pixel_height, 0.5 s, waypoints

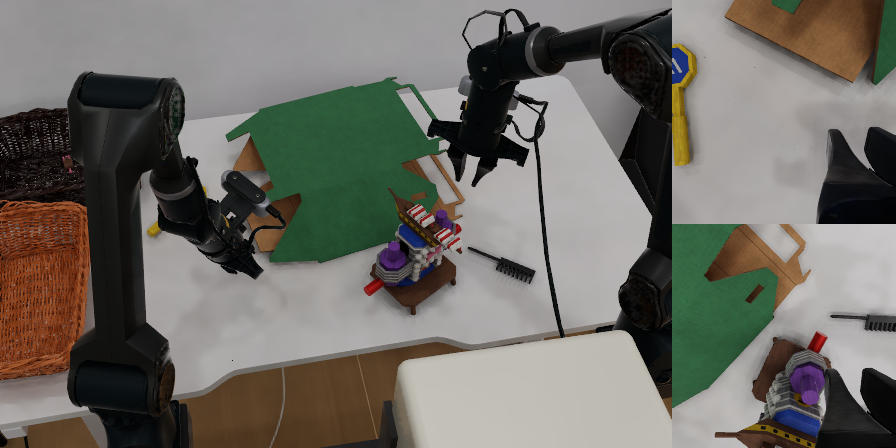R 203 805 766, -3 100 5, 92 5 -39, 17. L -158 927 709, 11 89 44, 76 21 -61, 22. Camera 989, 0 77 64, 100 0 0

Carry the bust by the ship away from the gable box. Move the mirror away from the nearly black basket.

R462179193500471497506 L192230065485488512506
